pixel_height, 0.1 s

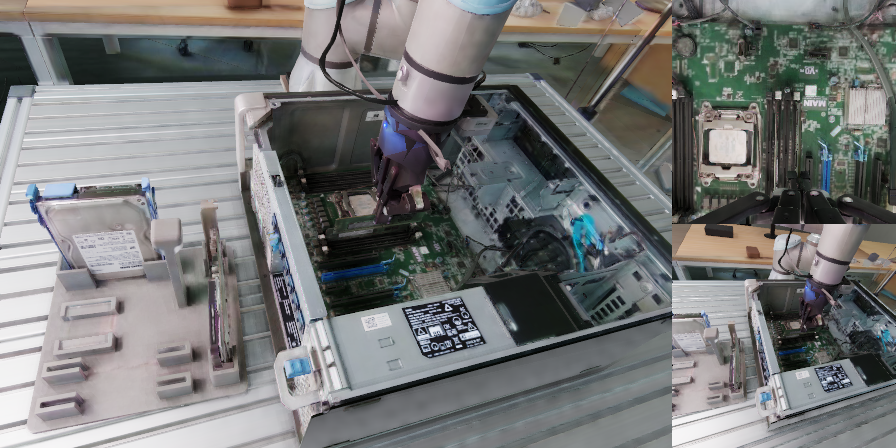R 125 395 367, 0 100 0, 30 0 -95, 2. Camera 496, 12 75 65, 99 -15 0

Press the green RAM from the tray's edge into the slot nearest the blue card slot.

R380224080500500500498
